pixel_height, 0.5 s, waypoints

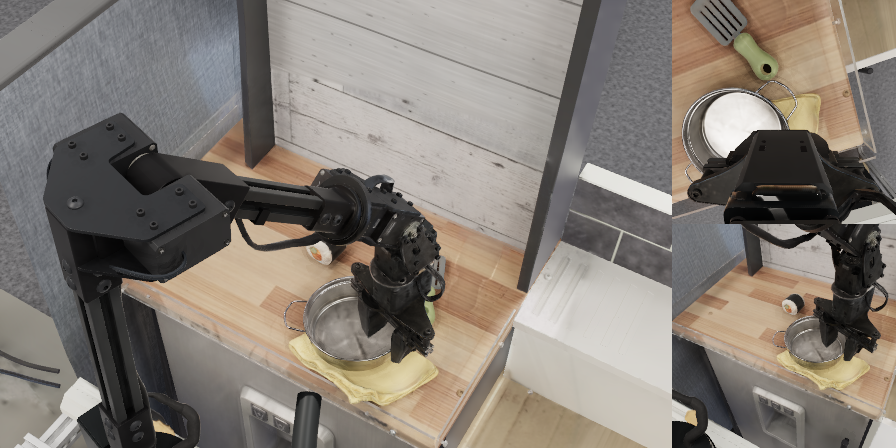R 48 703 489, 1 100 0, 63 -1 -78, 28. Camera 753, 0 75 66, 100 0 0

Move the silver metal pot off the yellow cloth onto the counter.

R387353025498500502496
